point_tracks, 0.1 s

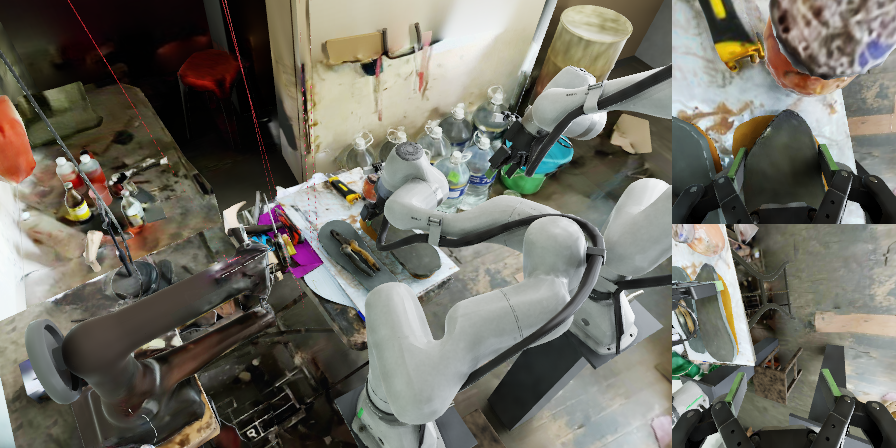R 457 -133 1378, -39 68 62, 80 -8 59, 90. L 136 -15 1485, -13 48 87, 92 -28 29, 85. Camera 1173, 1 -62 -78
0: (523.9, 144.0, 1.303)
1: (485.2, 177.6, 1.345)
2: (508.8, 176.6, 1.410)
10: (389.4, 198.4, 1.381)
11: (395.7, 214.4, 1.500)
12: (365.2, 223.8, 1.470)

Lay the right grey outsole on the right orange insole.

0: (524.1, 144.0, 1.303)
1: (485.3, 177.6, 1.345)
2: (508.9, 176.6, 1.411)
10: (388.6, 197.9, 1.388)
11: (391.9, 214.0, 1.506)
12: (366.7, 221.4, 1.481)
